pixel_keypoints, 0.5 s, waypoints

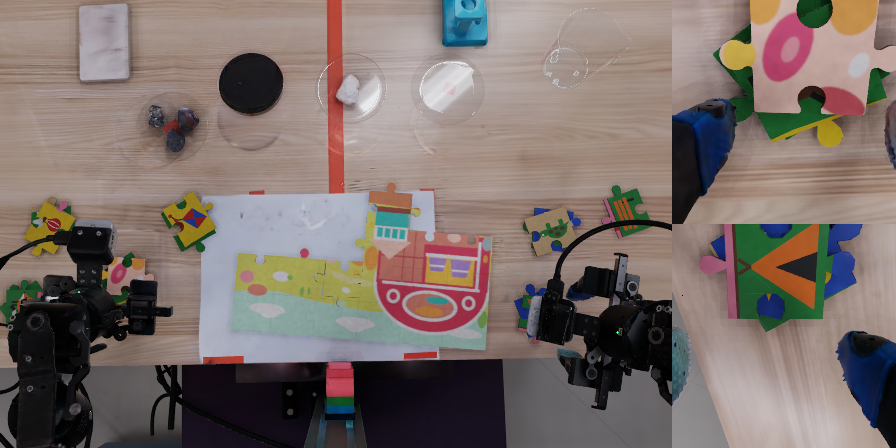R 277 119 800, -19 6 98, 18 -98 10, 59. L -264 84 825, 1 -10 100, 100 5 -1, 58. Camera 848, 0 -11 -99

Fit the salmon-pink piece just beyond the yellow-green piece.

R793663500726694500736603500 L245641481317608484250602484
